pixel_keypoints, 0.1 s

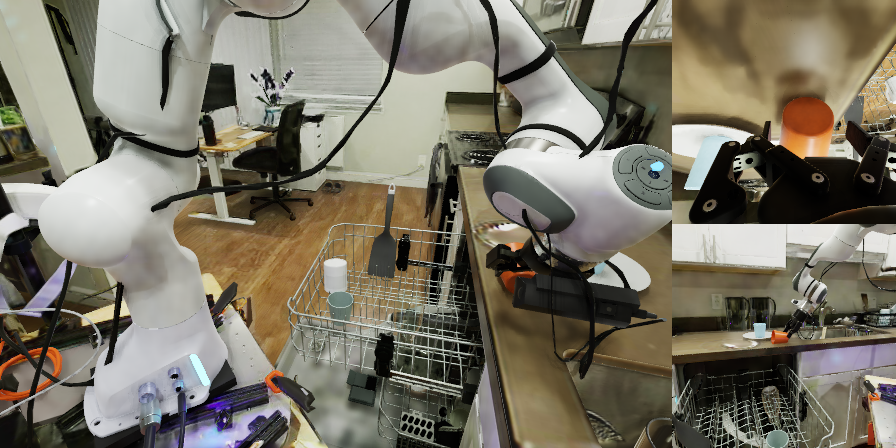R 353 99 613, 16 43 89, -96 -15 25, 88. Camera 410, 0 -89 -46

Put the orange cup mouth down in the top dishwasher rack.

R707564503715583515650569514
